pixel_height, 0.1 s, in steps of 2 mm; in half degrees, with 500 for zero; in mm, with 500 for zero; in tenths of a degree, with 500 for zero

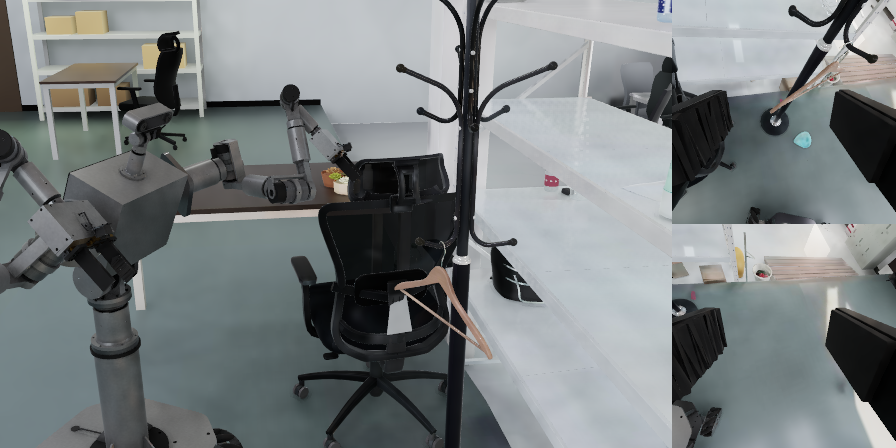R -398 520 1146, 67 68 -31, -19 -24 -95, 72. L 57 570 1985, 67 70 -25, -13 -21 -97, 72. Base. Camera 1739, 0 34 94, 100 0 0

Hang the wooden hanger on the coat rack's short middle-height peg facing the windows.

R116277609 L355175585500500500500 B507494500
